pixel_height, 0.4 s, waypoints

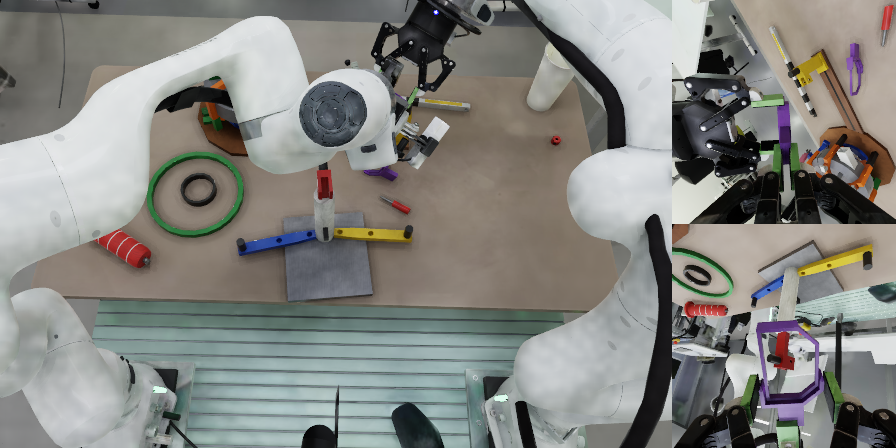R 107 738 609, -46 68 -57, 85 17 -49, 59. L 85 699 572, 24 71 66, -47 68 -56, 10. Camera 1036, 1 90 44, 100 -1 0

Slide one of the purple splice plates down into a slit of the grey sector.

R392093299500500500523 L382096336500500500490
